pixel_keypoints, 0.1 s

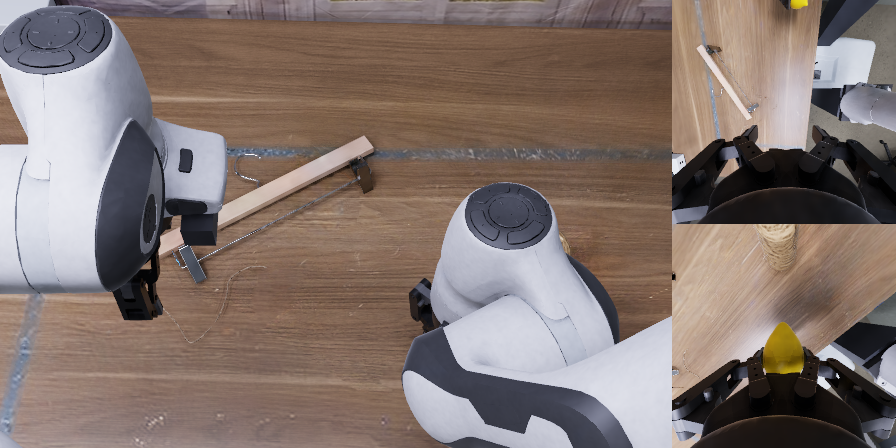R 136 148 945, -1 48 88, 72 61 -33, 52. L -175 40 795, 0 48 88, 1 88 -48, 85. Camera 1036, 0 -47 -88

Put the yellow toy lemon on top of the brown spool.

R661580491634628487651662498
